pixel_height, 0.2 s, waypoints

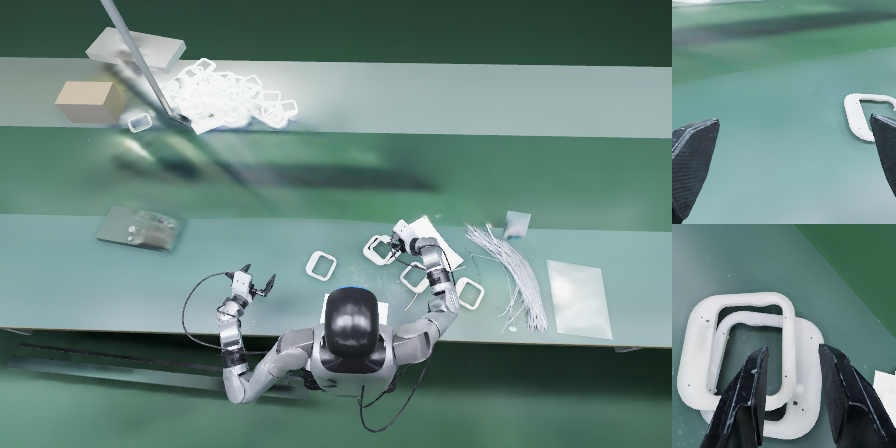R 183 1134 527, -59 65 47, 63 1 78, 28. L -238 1056 384, 40 26 88, 91 -4 -40, 82. Camera 1188, -1 89 46, 100 1 0

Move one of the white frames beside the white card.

R391240054500500500499
